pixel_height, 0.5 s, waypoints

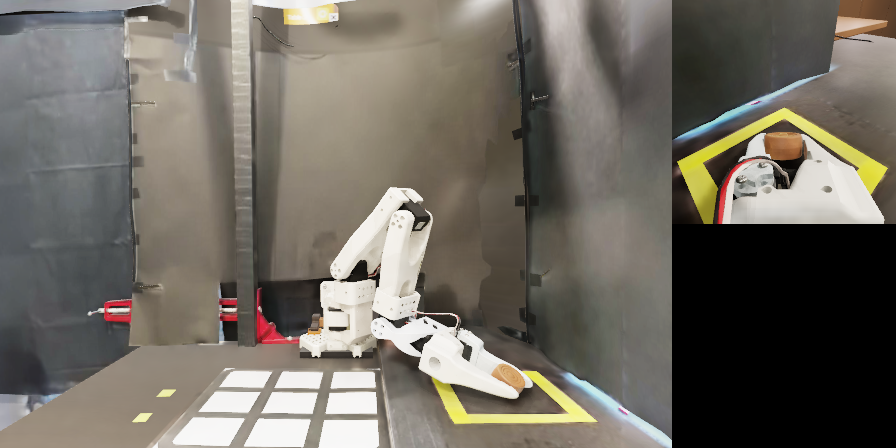R 180 179 456, 70 27 -66, -68 1 -73, 29. Camera 193, 0 2 100, 100 2 0

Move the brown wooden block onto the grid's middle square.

R509383017505500507527
